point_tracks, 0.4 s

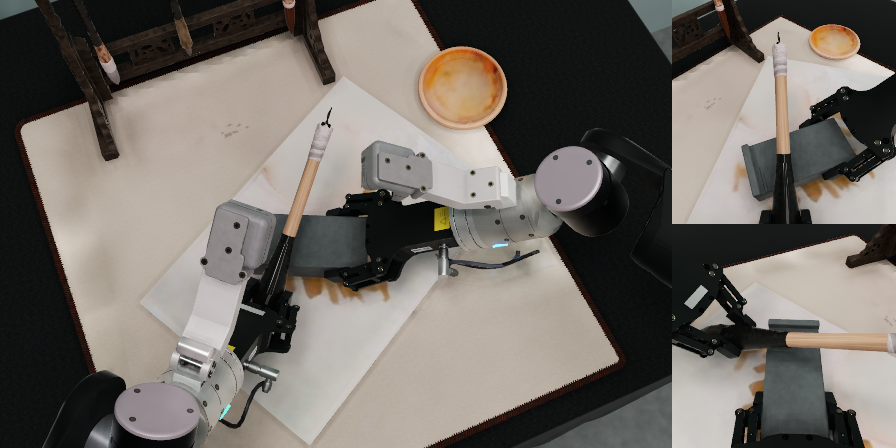R 2 21 830, -82 18 54, 3 -93 36, 58. L -67 70 794, 26 -35 90, 93 33 -14, 29. Camera 812, 0 -37 -93
0: (442.7, 223.3, 0.765)
1: (337.2, 280.8, 0.816)
2: (339.5, 209.8, 0.844)
10: (220.9, 356.3, 0.686)
11: (290.9, 303.8, 0.791)
12: (244.9, 286.9, 0.798)

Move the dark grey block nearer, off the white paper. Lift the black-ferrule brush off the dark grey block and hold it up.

0: (442.8, 223.3, 0.765)
1: (337.9, 261.5, 0.823)
2: (339.0, 228.1, 0.837)
10: (209.6, 338.6, 0.630)
11: (271.6, 278.2, 0.736)
12: (251.4, 270.8, 0.739)
